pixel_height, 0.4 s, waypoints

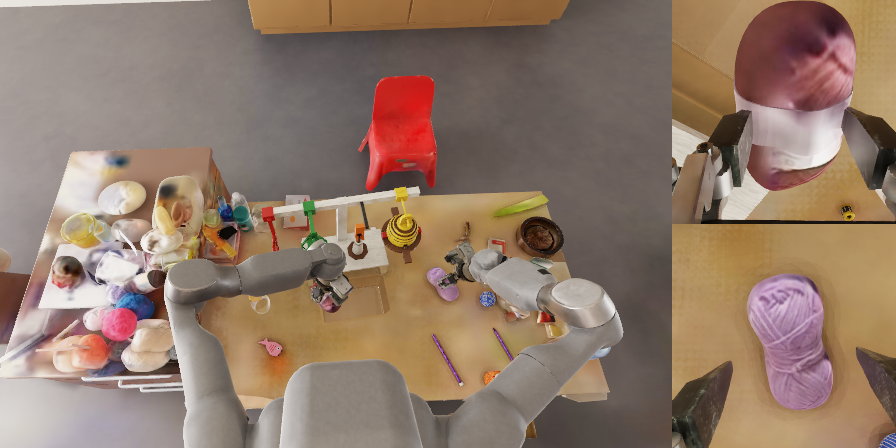R 386 1353 483, -13 97 22, 85 0 52, 83. L -46 1283 396, -4 100 -2, -73 -4 -68, 53. Camera 1451, -1 89 46, 100 1 0

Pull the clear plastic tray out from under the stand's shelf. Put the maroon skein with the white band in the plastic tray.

R448278098500501500501 L336297135499489495490
